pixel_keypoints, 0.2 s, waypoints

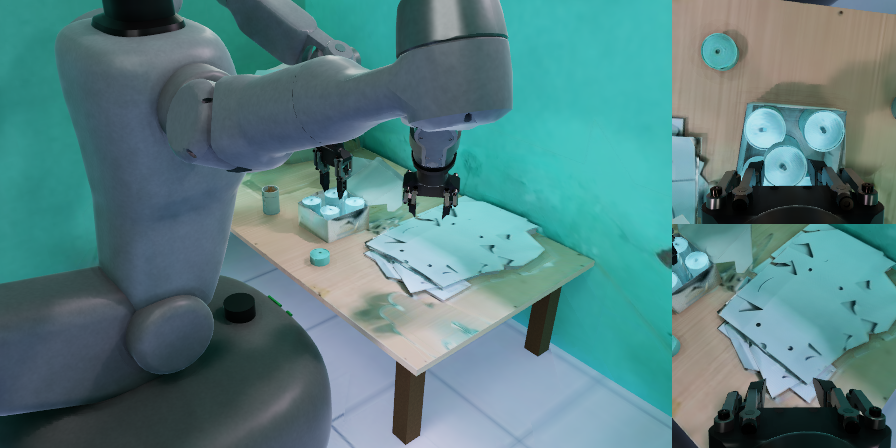R 166 -16 1146, 8 50 86, 99 7 -13, 46. L -6 -65 1447, 1 86 51, -72 -35 61, 40. Camera 755, -1 -86 -50

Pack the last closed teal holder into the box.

R595430500576485500610489500 L497390504494460495501465512
